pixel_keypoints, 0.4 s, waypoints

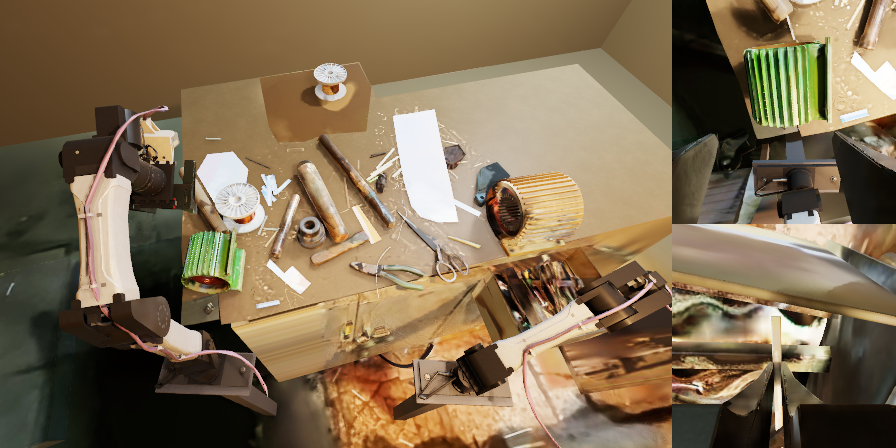R 772 280 1060, 33 39 86, 39 77 -50, 5. L -352 -37 749, 2 10 99, 100 2 -2, 87. Camera 1064, 0 -54 -84

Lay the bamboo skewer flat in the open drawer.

R766624500751631498755638502 L307460500
